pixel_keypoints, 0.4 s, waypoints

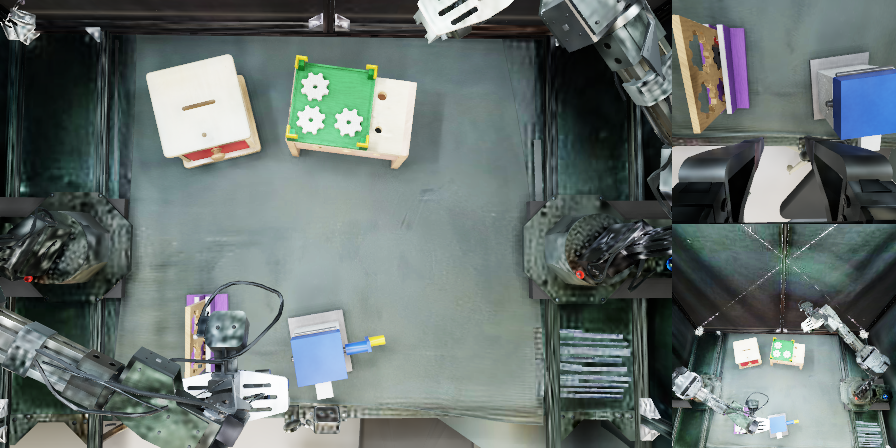R 144 -256 600, -17 -3 98, -83 53 -13, 0. L -136 237 688, 1 7 100, 100 -4 -1, 37. Camera 884, 2 -6 -100

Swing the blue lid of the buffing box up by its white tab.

R655146500 L483817501506764502463775499
